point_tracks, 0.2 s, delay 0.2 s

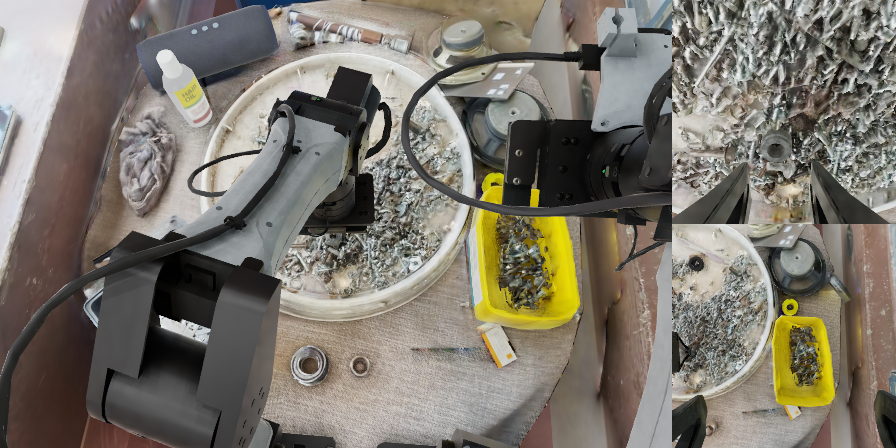R 203 -47 439, 7 -13 99, 100 5 -7, 98. L -3 2 692, 4 36 93, 100 -2 -3, 37. Camera 718, -4 -35 -93
0: (648.7, 173.0, 0.320)
1: (503.5, 166.1, 0.443)
2: (646.1, 171.7, 0.435)
10: (329.5, 187.5, 0.580)
11: (355.5, 225.0, 0.691)
12: (312.7, 225.9, 0.692)

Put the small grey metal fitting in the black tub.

0: (648.7, 173.0, 0.320)
1: (503.4, 165.9, 0.443)
2: (646.0, 171.5, 0.435)
10: (328.9, 194.5, 0.597)
11: (353.5, 230.7, 0.708)
12: (312.4, 231.5, 0.709)
